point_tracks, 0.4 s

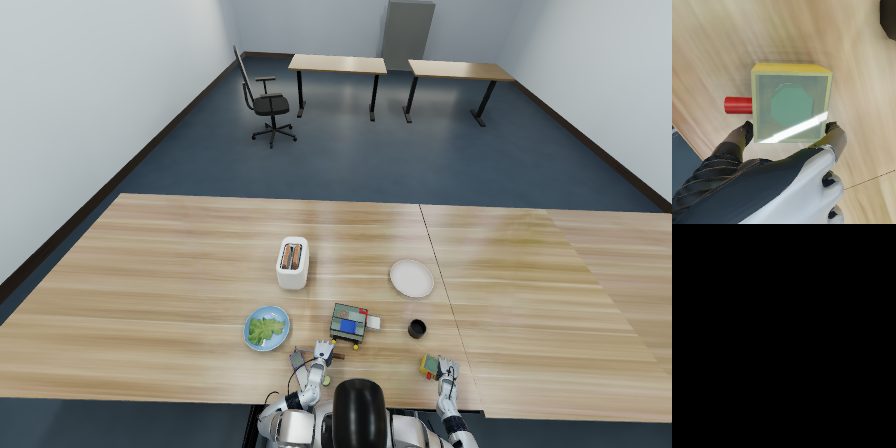R 403 570 989, 0 64 77, 45 -69 58, 62, tips 13 62 138, 14 141 134, -5 80 89, -20 82 88, -33 86 82. L -20 514 997, 24 63 74, 11 -77 62, 17, tips -3 83 130, -4 114 130, 7 81 87, 20 83 85, 34 87 79. Camera 1147, 3 -68 -74
0: (449.9, 363.3, 0.897)
1: (437.0, 381.1, 0.965)
2: (441.4, 359.7, 1.012)
3: (0.013, 0.062, 0.138)
4: (0.014, 0.141, 0.134)
5: (-0.005, 0.080, 0.089)
6: (-0.020, 0.082, 0.088)
7: (-0.033, 0.086, 0.082)
10: (322.4, 346.2, 0.909)
11: (331.5, 349.5, 1.009)
12: (330.4, 359.7, 0.986)
13: (-0.003, 0.083, 0.130)
14: (-0.004, 0.114, 0.130)
15: (0.007, 0.081, 0.087)
16: (0.020, 0.083, 0.085)
17: (0.034, 0.087, 0.079)

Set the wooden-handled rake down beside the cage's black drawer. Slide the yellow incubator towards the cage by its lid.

0: (446.0, 368.5, 0.884)
1: (434.2, 383.7, 0.958)
2: (436.5, 365.6, 0.997)
10: (335.6, 344.5, 0.927)
11: (342.4, 349.5, 1.024)
12: (342.2, 354.9, 1.011)
